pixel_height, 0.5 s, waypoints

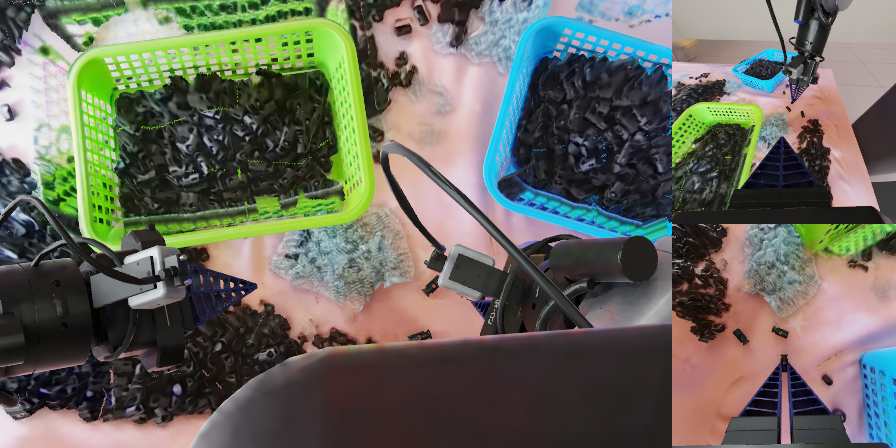R 152 1004 116, -39 91 15, 36 0 93, 10. L -81 862 108, 87 46 19, 22 0 -98, 0. Camera 1017, 0 98 19, 100 0 0

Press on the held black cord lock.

R471291064504497510490 L283281149501507499500
